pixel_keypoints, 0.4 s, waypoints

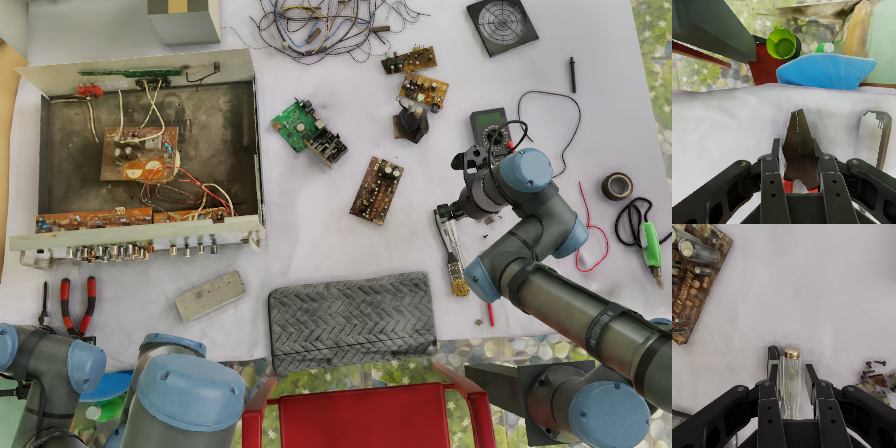R 250 -16 1227, -24 24 94, 94 -17 28, 30. L -536 253 1178, 0 20 98, -100 6 -2, 31. Camera 1222, 0 -20 -98

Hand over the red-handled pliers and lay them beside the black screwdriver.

R640466501605492502623487500 L218681501240682501252680501
